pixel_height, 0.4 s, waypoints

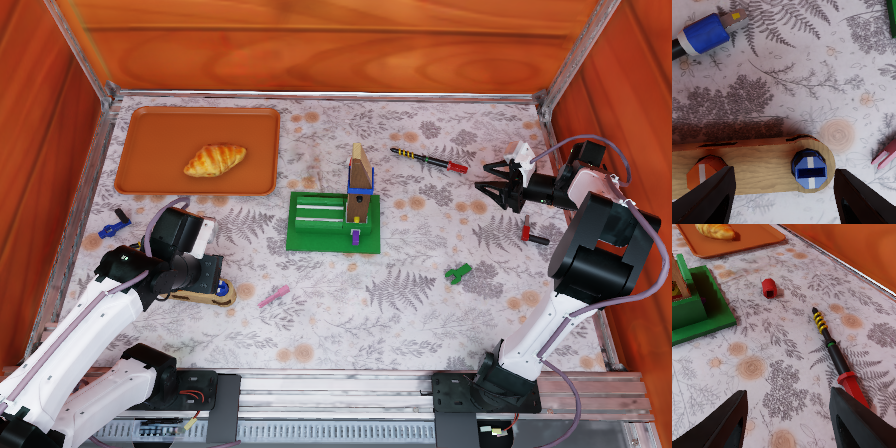R 336 819 560, -78 39 49, 51 -4 86, 47. L -228 835 352, 12 90 41, 98 -4 -21, 51. Camera 957, 2 88 48, 100 -3 0

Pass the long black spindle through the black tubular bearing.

R487173100491490494499 L203256142519518489501
